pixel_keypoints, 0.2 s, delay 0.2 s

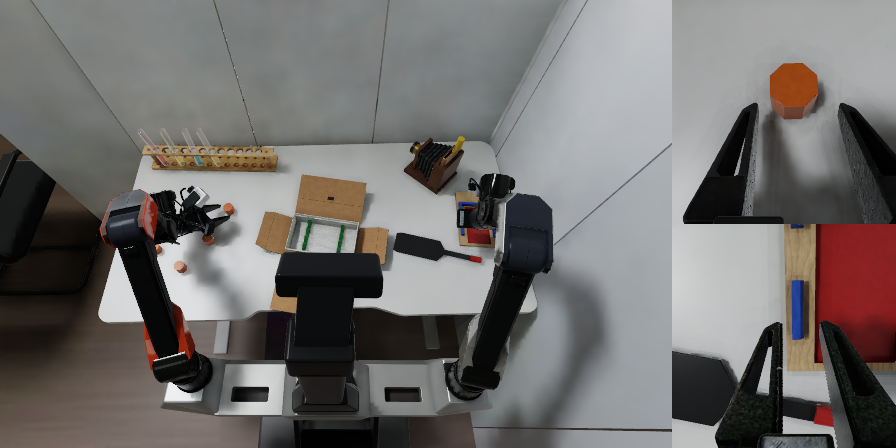R 374 -7 1041, 4 6 100, 100 6 -4, 19. L -343 -36 1117, 62 -28 74, 70 62 -35, 45. Camera 986, -1 -48 -88

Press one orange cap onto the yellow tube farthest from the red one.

R647492500623496500640497500 L356497512399491510384470513
